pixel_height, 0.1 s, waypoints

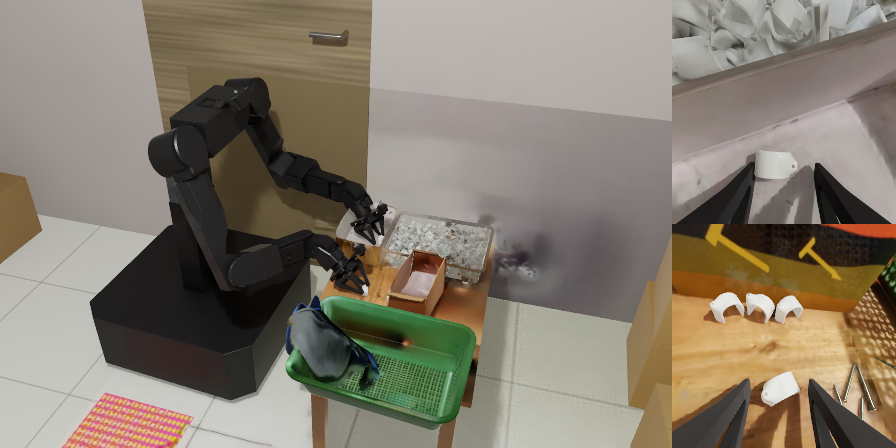R 82 1228 1461, 71 57 -41, -41 -14 -90, 45. L 139 1233 1718, 48 78 -41, -64 0 -77, 44. Camera 1249, 0 56 83, 100 0 0

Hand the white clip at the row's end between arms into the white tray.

R363287021502492499501 L378239016500500500501
